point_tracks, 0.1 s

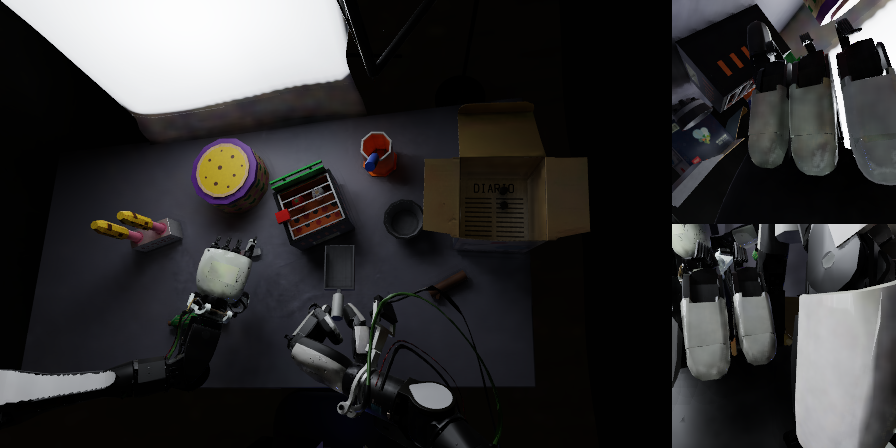R 2 150 708, 12 -16 98, 99 -4 -12, 17, tips 40 92 66, 43 49 71, 22 73 5, 37 71 -9, 48 71 -25. L -191 93 864, 59 3 80, 16 -98 -8, 88, tips 39 -131 73, 40 -15 78, 22 -72 11, 34 -72 -3, 47 -70 -18. Camera 867, -20 -22 -96
0: (327.7, 342.0, 0.591)
1: (326.5, 311.5, 0.711)
2: (348.0, 311.2, 0.706)
3: (0.040, 0.092, 0.066)
4: (0.043, 0.049, 0.071)
5: (0.022, 0.073, 0.005)
6: (0.037, 0.071, -0.009)
7: (0.048, 0.071, -0.025)
10: (194.9, 272.0, 0.768)
11: (248.2, 242.8, 0.860)
12: (241.1, 293.4, 0.869)
13: (0.039, -0.131, 0.073)
14: (0.040, -0.015, 0.078)
15: (0.022, -0.072, 0.011)
16: (0.034, -0.072, -0.003)
17: (0.047, -0.070, -0.018)

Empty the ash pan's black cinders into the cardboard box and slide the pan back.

0: (338.8, 341.2, 0.620)
1: (338.4, 312.1, 0.739)
2: (349.3, 310.1, 0.736)
10: (194.9, 272.0, 0.767)
11: (248.4, 241.8, 0.859)
12: (240.9, 294.4, 0.869)
13: (0.039, -0.130, 0.073)
14: (0.040, -0.016, 0.078)
